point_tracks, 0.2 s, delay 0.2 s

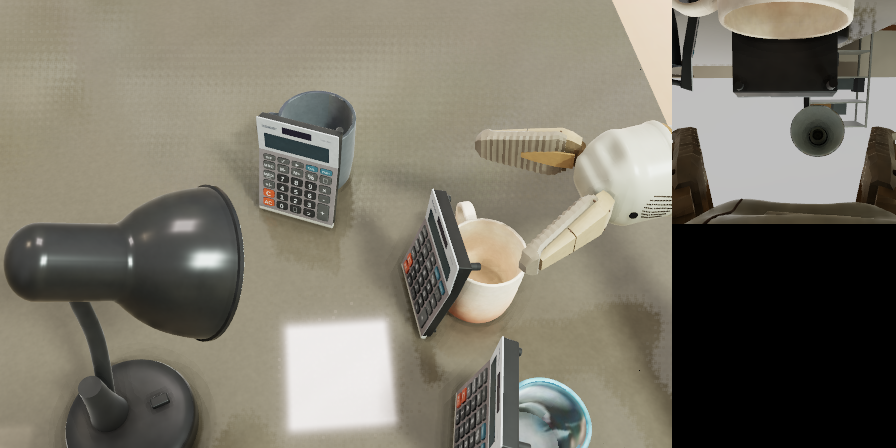R 153 -22 635, -97 22 6, 15 79 -59, 132. Camera 671, 0 -59 -81
0: (622.3, 172.6, 0.628)
1: (475.0, 143.2, 0.680)
2: (521.1, 267.4, 0.590)

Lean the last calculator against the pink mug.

done
